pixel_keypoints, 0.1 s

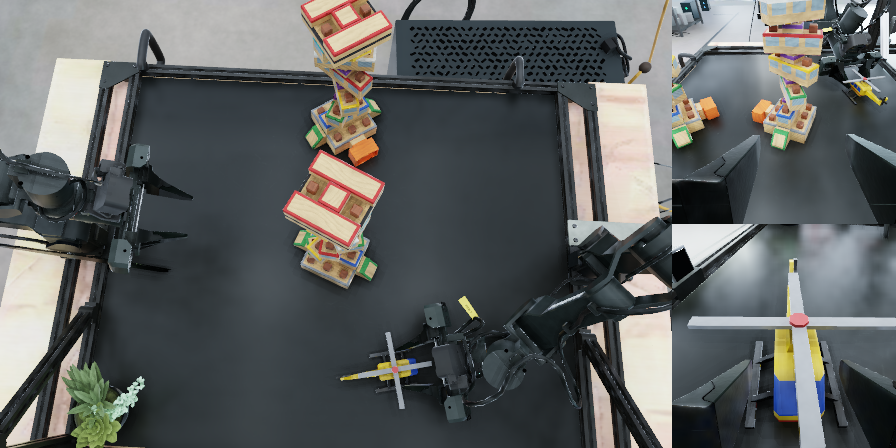R 119 246 895, -89 26 37, -16 -95 28, 57. L -234 -12 795, 94 15 30, -6 96 -29, 56. Camera 959, 0 -28 -96

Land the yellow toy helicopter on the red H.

R638696500574747501565683500 L263470500344527499351452501
